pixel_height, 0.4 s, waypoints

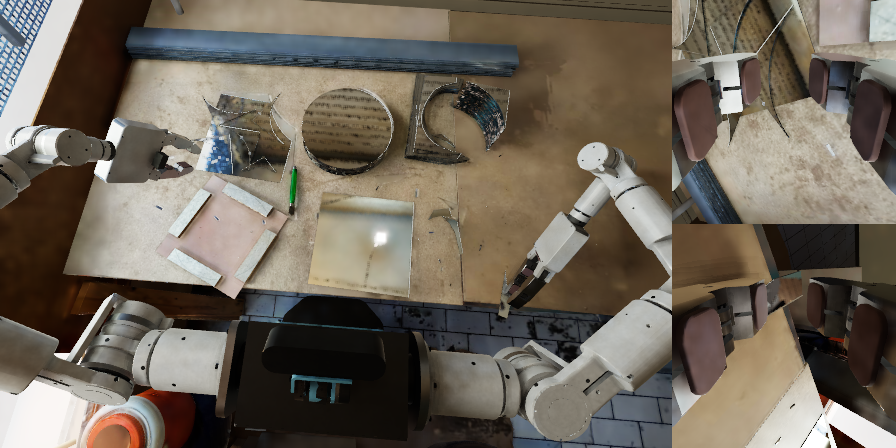R 544 1060 111, -36 68 -64, -37 -73 -58, 49. L -443 955 527, 30 86 42, -51 51 -69, 51. Camera 1088, 1 95 31, 100 -1 0

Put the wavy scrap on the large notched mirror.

R512299028500500500502 L191160127500500500499
